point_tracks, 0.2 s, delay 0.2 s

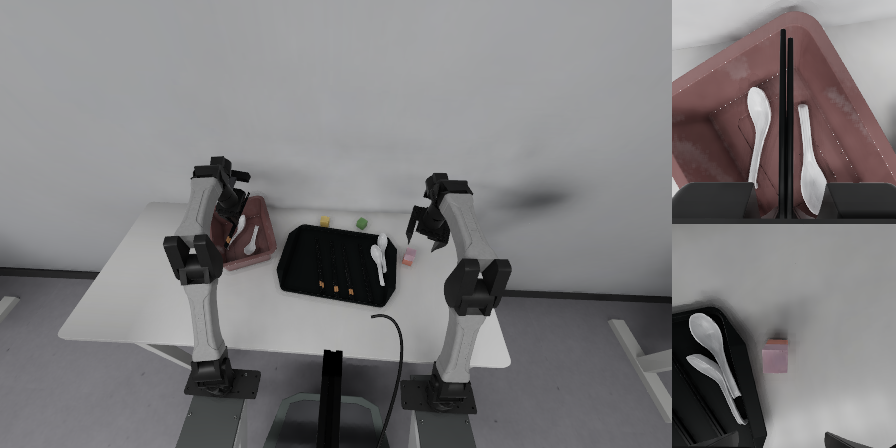R 277 70 866, 1 48 88, 93 31 -18, 74. L -360 -5 944, -1 36 93, 98 18 -6, 10. Camera 883, 2 -62 -78
0: (432.1, 228.5, 0.761)
1: (406.7, 240.9, 0.875)
2: (435.3, 250.4, 0.857)
10: (221.3, 208.7, 0.832)
11: (238.7, 223.3, 0.943)
12: (230.7, 221.8, 0.945)

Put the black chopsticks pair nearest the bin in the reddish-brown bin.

0: (432.1, 228.6, 0.761)
1: (406.8, 241.0, 0.875)
2: (435.2, 250.5, 0.857)
10: (227.6, 220.2, 0.909)
11: (241.6, 236.2, 1.013)
12: (236.7, 235.4, 1.015)
